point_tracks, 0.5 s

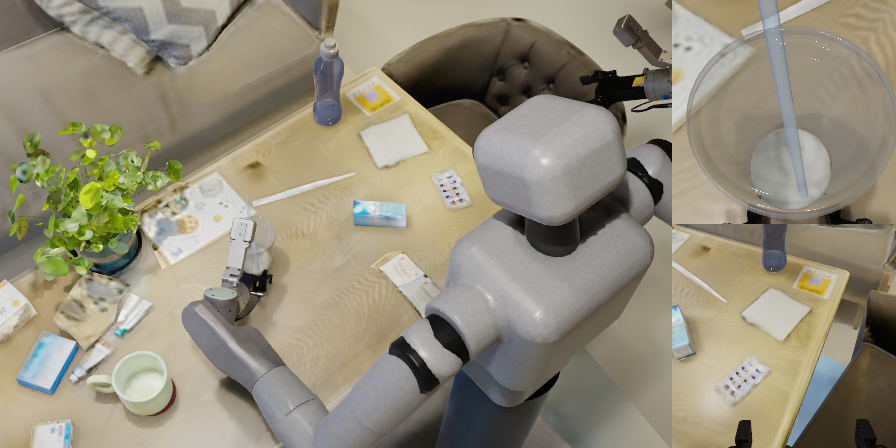R 472 -251 1631, -73 0 69, 46 -74 49, 70. L -174 102 1745, 13 -23 96, 98 15 -10, 44. Camera 1521, 0 -56 -83
0: (642.2, 86.4, 1.548)
1: (573.7, 109.1, 1.609)
2: (588.9, 78.1, 1.653)
10: (237.4, 291.6, 1.629)
11: (266.9, 276.3, 1.742)
12: (236.4, 271.3, 1.748)

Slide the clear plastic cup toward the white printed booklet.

10: (244.6, 279.4, 1.645)
11: (273.1, 264.8, 1.757)
12: (242.9, 260.2, 1.763)
